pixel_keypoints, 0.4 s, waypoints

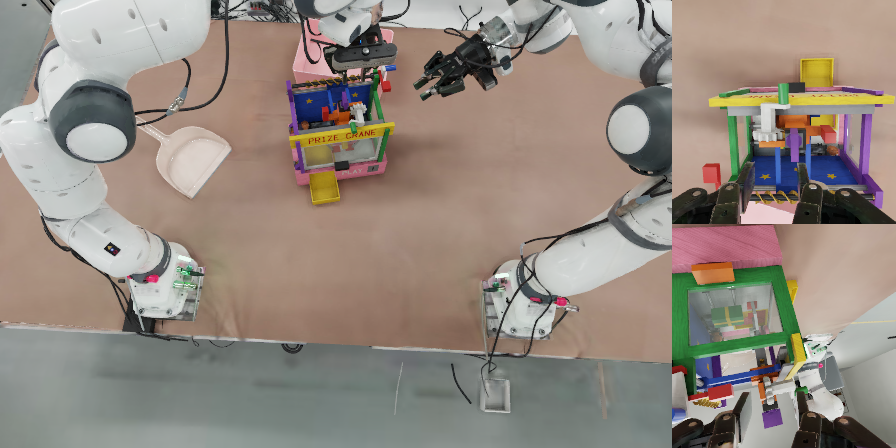R 223 -349 934, -81 49 32, 30 82 -49, 38. L 39 -343 835, -1 29 96, -99 16 -6, 36. Camera 1090, 1 -32 -95

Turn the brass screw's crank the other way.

R632234556585255533592267528 L521224514505288511530284511
